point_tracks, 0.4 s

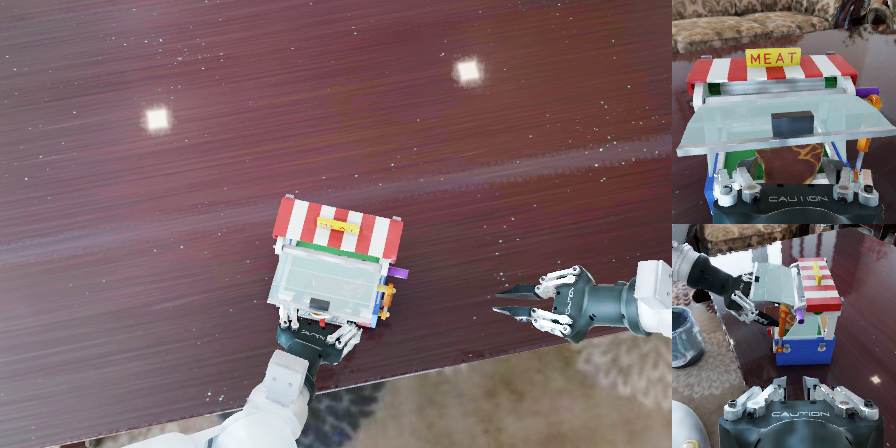R 218 103 997, -74 5 67, 26 -90 35, 19. L -3 99 1091, 30 -57 76, 94 32 -13, 71. Camera 1148, 0 -36 -93
0: (589.9, 304.8, 0.916)
1: (499.3, 316.2, 0.990)
2: (504.7, 288.7, 1.003)
10: (305.8, 351.2, 1.000)
11: (363.5, 303.5, 1.085)
12: (304.3, 282.4, 1.097)

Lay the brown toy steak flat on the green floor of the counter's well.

0: (589.8, 304.8, 0.916)
1: (499.2, 316.4, 0.990)
2: (504.7, 288.5, 1.004)
10: (309.1, 335.5, 1.010)
11: (352.3, 284.6, 1.098)
12: (319.9, 273.3, 1.105)
